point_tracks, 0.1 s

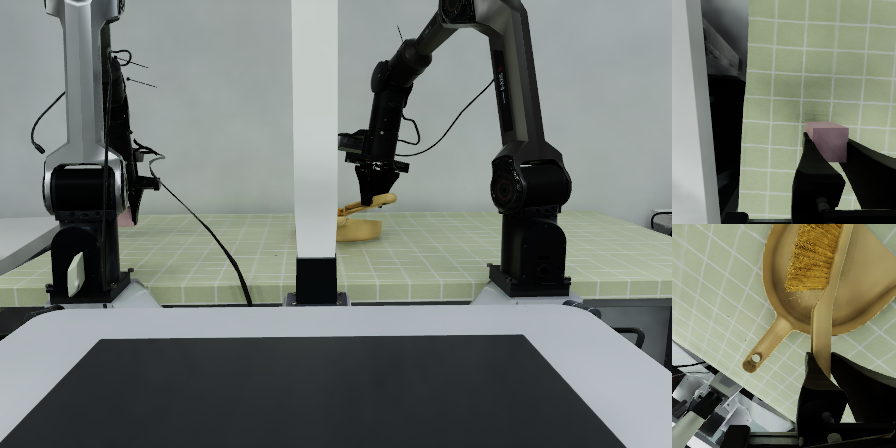R 68 -45 1086, -16 98 8, 78 7 62, 22. L -409 -14 1127, -4 88 48, 99 -1 10, 27. Camera 246, 0 -98 -19
0: (382.4, 136.2, 1.076)
1: (363.6, 198.8, 1.073)
2: (380.2, 201.0, 1.099)
10: (117.1, 159.6, 1.069)
11: (138.5, 216.7, 1.130)
12: (113.4, 217.0, 1.125)

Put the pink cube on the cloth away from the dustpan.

0: (381.6, 135.7, 1.075)
1: (363.2, 198.4, 1.074)
2: (377.8, 200.4, 1.097)
10: (118.2, 161.1, 1.070)
11: (138.2, 218.3, 1.130)
12: (115.5, 218.6, 1.125)
